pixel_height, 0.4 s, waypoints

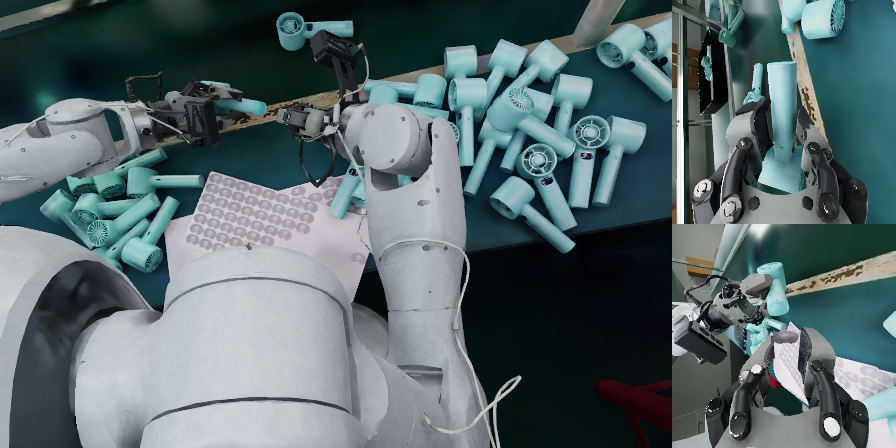R -193 630 320, -76 47 44, 57 81 13, 26. L -297 667 371, 76 50 41, -7 69 -72, 25. Camera 800, -18 96 22, 98 18 0

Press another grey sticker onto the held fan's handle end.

R283115166505493511498 L237105132500500500485
